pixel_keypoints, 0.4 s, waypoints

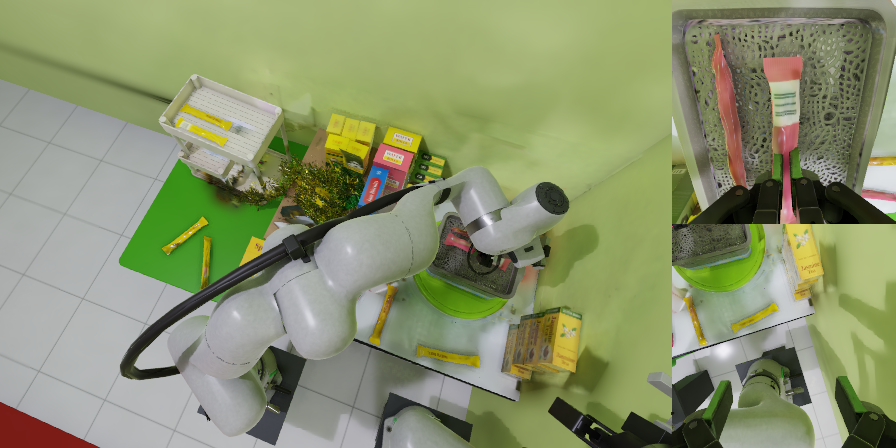R 386 311 553, 15 14 98, 82 54 -21, 91. L 387 75 968, -2 36 93, -38 86 -34, 10. Camera 1134, 0 -36 -93

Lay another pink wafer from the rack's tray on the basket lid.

R799855500714764500782834500 L660523522641548522643538518
